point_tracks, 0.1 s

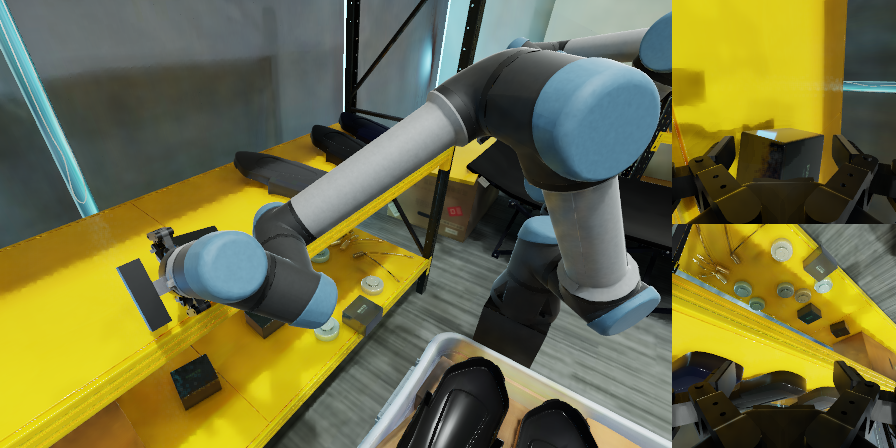R 428 -272 1067, -71 60 36, 4 55 -83, 85. L -284 84 588, -60 14 79, -39 -91 -14, 85. Camera 1231, 0 -83 -55
0: (508.7, 107.8, 1.023)
1: (468.0, 130.4, 1.110)
2: (480.8, 142.0, 1.023)
10: (188.3, 270.8, 0.494)
11: (155.4, 245.6, 0.581)
12: (183.6, 300.2, 0.595)

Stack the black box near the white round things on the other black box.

0: (508.8, 107.8, 1.023)
1: (468.0, 130.4, 1.110)
2: (480.8, 142.0, 1.023)
10: (219.5, 275.7, 0.485)
11: (164.2, 251.3, 0.550)
12: (194.7, 306.7, 0.574)
